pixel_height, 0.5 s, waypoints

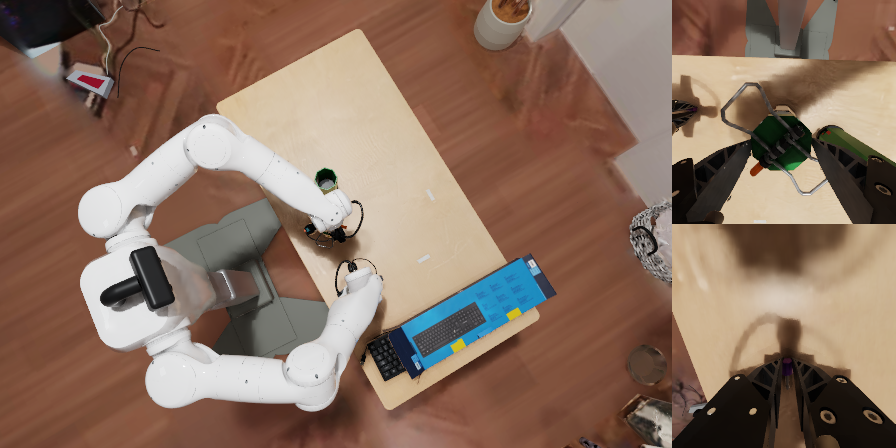R 78 1393 -21, 0 100 0, 92 0 38, 12. L -14 1273 178, 0 100 0, -52 0 85, 70. Camera 1407, 0 99 14, 100 0 0

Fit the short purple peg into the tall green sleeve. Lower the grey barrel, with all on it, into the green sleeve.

R359289042500499500488 L331222162500500500486
